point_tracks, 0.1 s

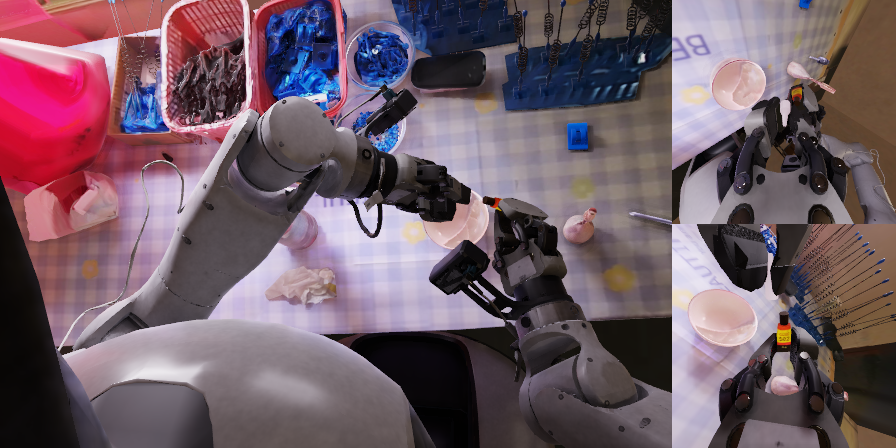R 222 -20 742, -15 -84 53, 43 -54 -73, 18. L 154 -34 732, 86 19 48, 51 -28 -81, 12. Camera 861, -26 -18 -95
0: (539.8, 292.0, 0.679)
1: (499.2, 216.3, 0.756)
2: (518.1, 200.0, 0.729)
10: (379.7, 175.2, 0.674)
11: (466.2, 192.8, 0.719)
12: (448.9, 200.8, 0.745)

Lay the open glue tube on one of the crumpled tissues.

0: (539.9, 291.9, 0.679)
1: (503.6, 212.4, 0.749)
2: (513.7, 203.8, 0.735)
10: (381.7, 178.6, 0.678)
11: (458.6, 196.8, 0.738)
12: (447.1, 199.3, 0.754)
